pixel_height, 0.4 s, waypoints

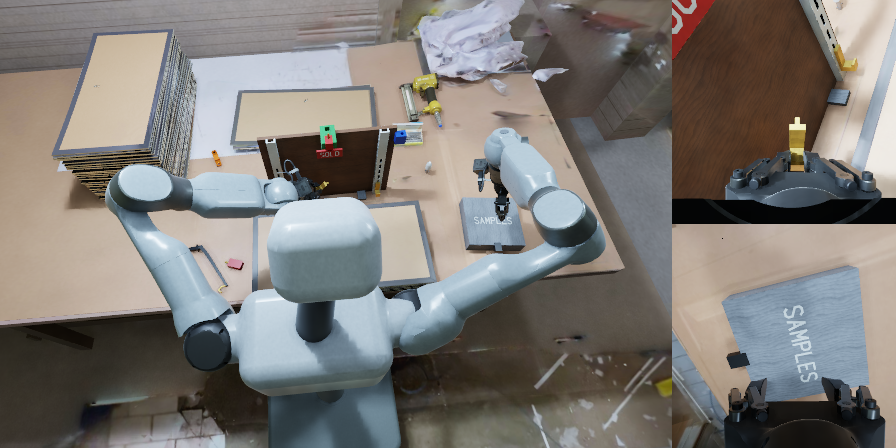R 523 1083 626, 31 94 -10, 25 2 97, 64. L -69 1082 720, 34 71 61, 45 45 -77, 16. Camera 1215, -1 88 47, 100 1 0

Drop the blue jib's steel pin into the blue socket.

R509213125500501496501 L316189131496491496484
